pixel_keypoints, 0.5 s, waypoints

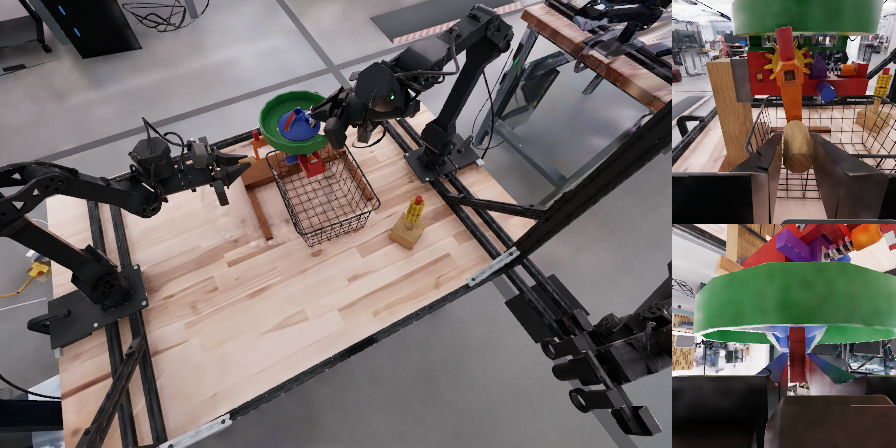R -41 -238 678, -86 -7 50, -33 83 -46, 11. L -221 -148 768, 90 -32 29, 42 80 -44, 19. Camera 774, 1 -50 -87

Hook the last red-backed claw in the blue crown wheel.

R532327507482333502479342510 L358429500411413505408404495
